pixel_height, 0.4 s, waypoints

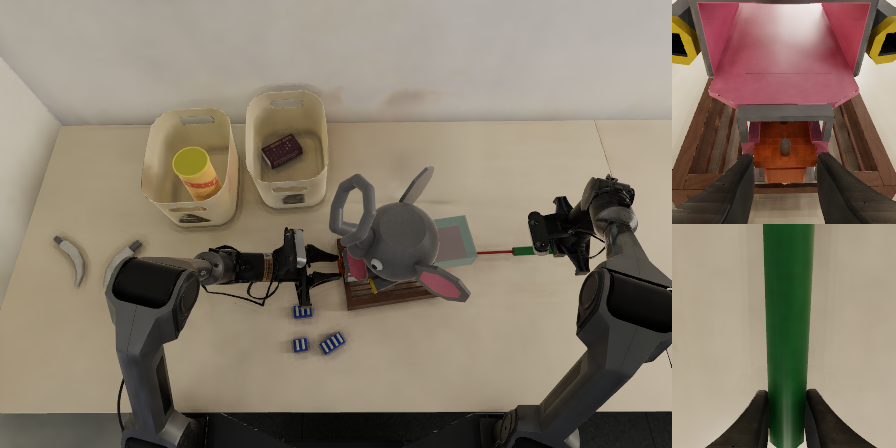R 457 856 339, 8 100 -1, -4 1 100, 18. L -16 847 296, 91 38 14, 15 0 -99, 33. Camera 915, -1 91 42, 100 1 0

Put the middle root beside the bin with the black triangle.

R558248059500500500485 L320270069501500500493
